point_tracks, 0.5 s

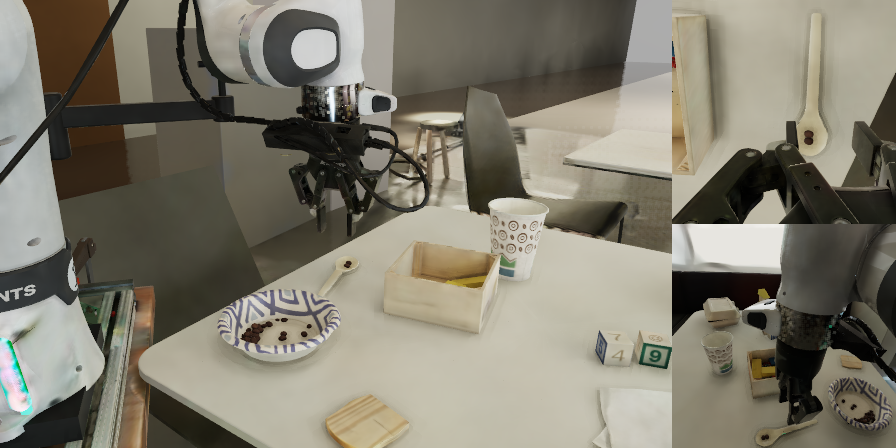R 1 3 828, 3 92 40, -93 -12 34, 45. Camera 376, 0 -94 -34
0: (334.2, 149.9, 0.780)
1: (356.9, 228.9, 0.817)
2: (317.0, 223.7, 0.839)

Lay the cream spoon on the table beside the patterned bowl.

done
